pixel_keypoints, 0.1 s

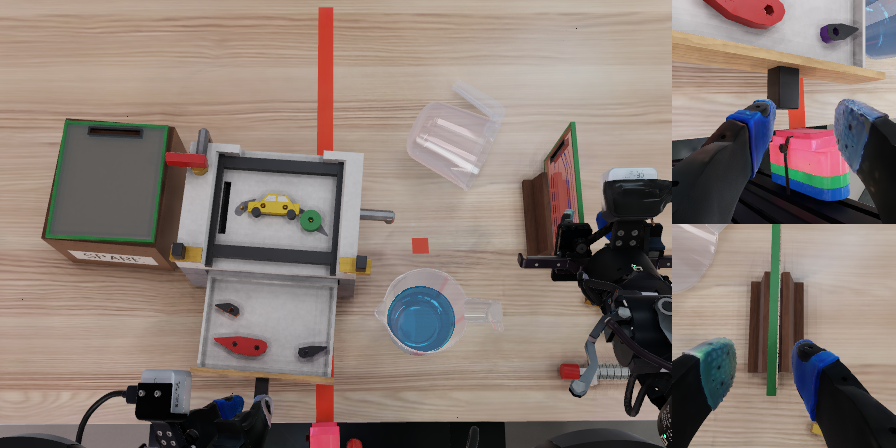R 255 -6 788, 1 -47 88, 100 0 -1, 28. L -84 181 773, 48 -41 78, 82 -10 -56, 31. Camera 896, 0 -29 -96

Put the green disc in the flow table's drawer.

R784584500721491500772491500 L323866474426755475383748478
